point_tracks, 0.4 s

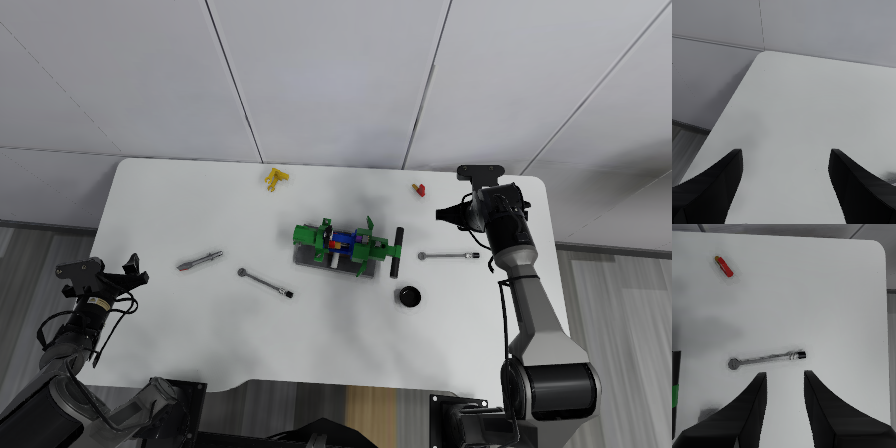R 288 -11 809, 19 9 98, 98 3 -19, 28. L -483 85 859, -14 -54 83, 98 -16 6, 70. Camera 958, -1 -38 -92
0: (485.1, 212.0, 0.691)
1: (462.5, 218.7, 0.813)
2: (486.7, 219.2, 0.804)
10: (97.3, 301.1, 0.759)
11: (138.0, 259.1, 0.861)
12: (96.2, 266.0, 0.856)

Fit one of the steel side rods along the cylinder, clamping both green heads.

0: (488.5, 219.4, 0.700)
1: (462.2, 231.7, 0.819)
2: (482.7, 220.4, 0.817)
